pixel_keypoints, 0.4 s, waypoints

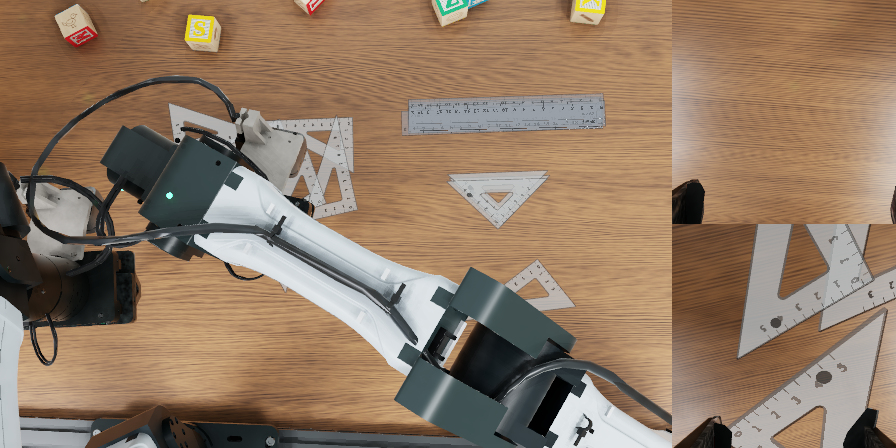R -66 9 814, 16 12 98, 96 22 -19, 54. L -240 70 793, 11 12 99, 99 -8 -10, 73. Camera 851, -11 -13 -99

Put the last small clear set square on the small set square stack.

R495451446481502450543456461 L234572499333577499241587499
